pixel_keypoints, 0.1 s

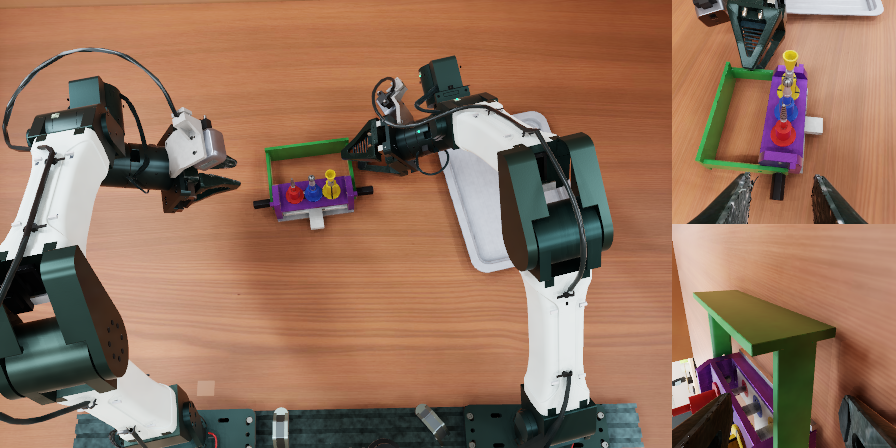R 34 -109 946, -84 21 50, 54 22 81, 49. L -149 -69 797, 80 3 59, 21 93 -32, 27. Camera 892, -2 -33 -95

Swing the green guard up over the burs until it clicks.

R584371500507392498530413502 L308416500397447501392406499
